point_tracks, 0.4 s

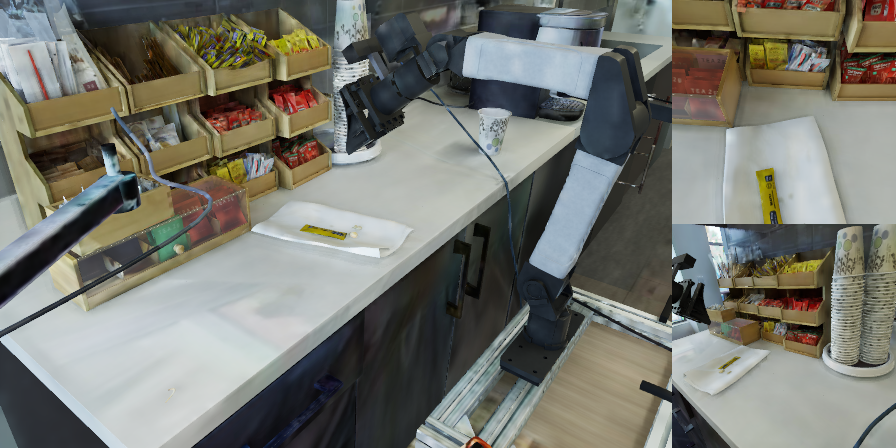R 44 -144 973, -63 32 70, 59 -38 71, 52. Camera 533, 0 -88 -47
0: (408.3, 114.6, 0.889)
1: (348.9, 150.7, 0.947)
2: (371.0, 139.8, 0.998)

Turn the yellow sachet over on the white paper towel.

0: (398.4, 154.7, 0.931)
1: (342.1, 189.5, 0.983)
2: (359.2, 177.3, 1.034)
